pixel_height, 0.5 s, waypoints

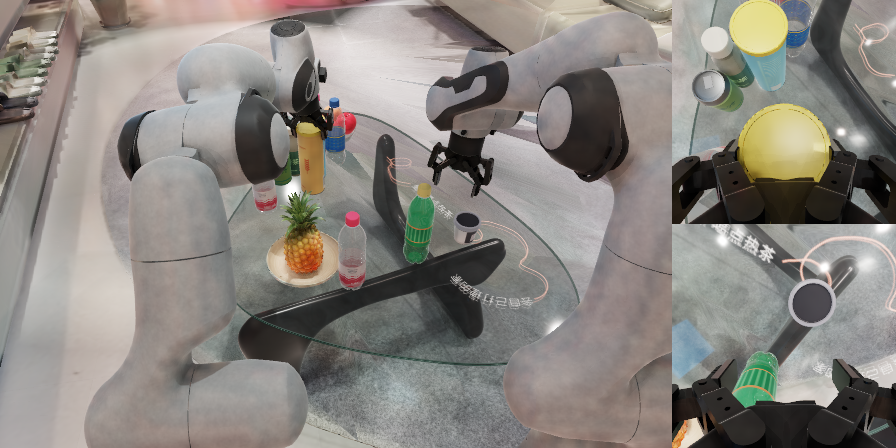R 273 692 879, -6 100 -6, 86 2 -51, 85. L -80 639 1048, 7 94 33, 98 0 -20, 64. Camera 879, -1 68 74, 100 2 0

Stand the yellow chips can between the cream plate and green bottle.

R470197138506480495501 L329146248500503500460
